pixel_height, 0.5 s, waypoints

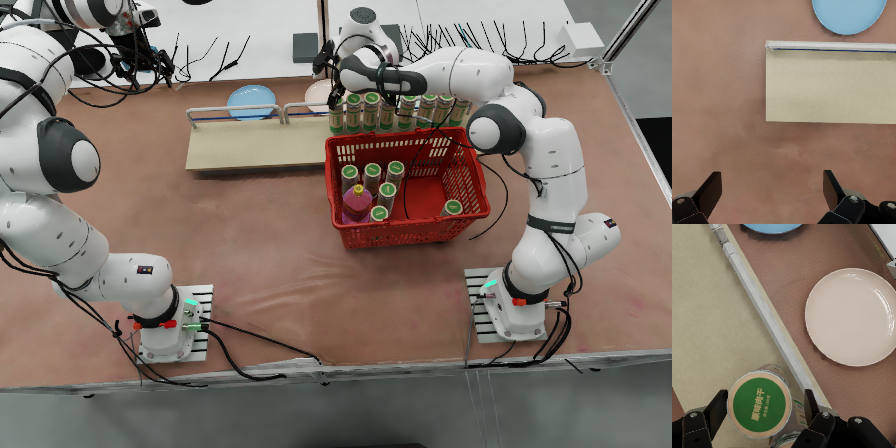R -20 964 942, -22 97 12, 46 0 89, 71. L -535 767 811, 0 100 -9, 100 0 8, 89. Camera 1165, -2 90 44, 100 2 0

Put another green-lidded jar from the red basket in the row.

R350093288490505490499 L155088398500500500501
